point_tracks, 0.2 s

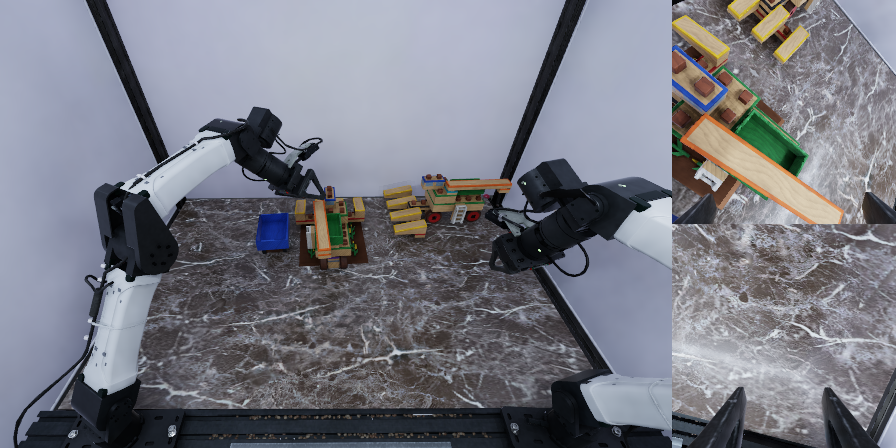R 336 77 615, -10 44 89, 96 -19 20, 43. L -60 -71 747, 71 43 56, 57 11 -81, 87. Camera 660, -1 -76 -65
0: (545.8, 238.6, 0.508)
1: (490.0, 266.0, 0.609)
2: (516.8, 259.2, 0.622)
10: (270.5, 168.8, 0.680)
11: (323.3, 195.4, 0.703)
12: (301.1, 194.1, 0.790)

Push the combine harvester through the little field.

0: (545.8, 238.5, 0.508)
1: (489.9, 266.0, 0.609)
2: (516.8, 259.1, 0.622)
10: (274.5, 173.1, 0.639)
11: (327.3, 200.3, 0.691)
12: (292.4, 206.8, 0.752)
